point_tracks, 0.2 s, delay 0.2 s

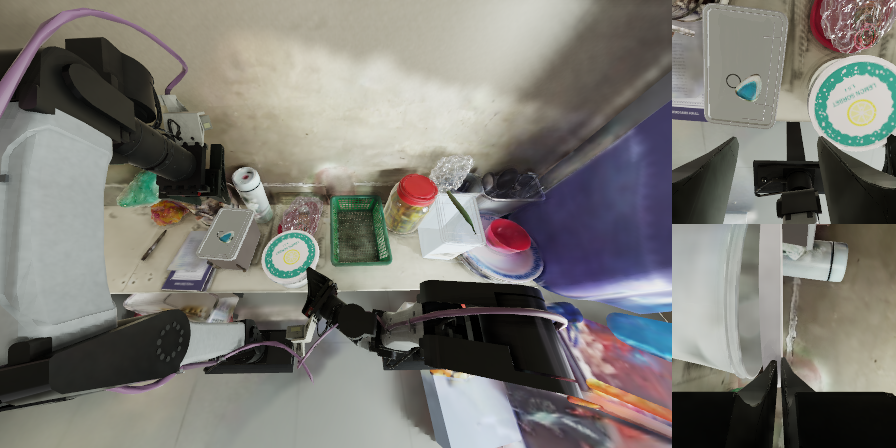R -73 135 512, -80 -43 41, -9 -59 -80, 2. L -267 -56 405, -2 10 99, 100 -2 2, 60. Camera 626, 1 -55 -84
0: (345.6, 299.6, 0.463)
1: (310.1, 274.9, 0.521)
2: (308.5, 271.7, 0.503)
10: (161.7, 179.5, 0.286)
11: (230.7, 197.8, 0.406)
12: (193.1, 198.6, 0.404)

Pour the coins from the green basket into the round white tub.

0: (344.3, 300.2, 0.470)
1: (309.4, 275.6, 0.527)
2: (307.8, 272.9, 0.511)
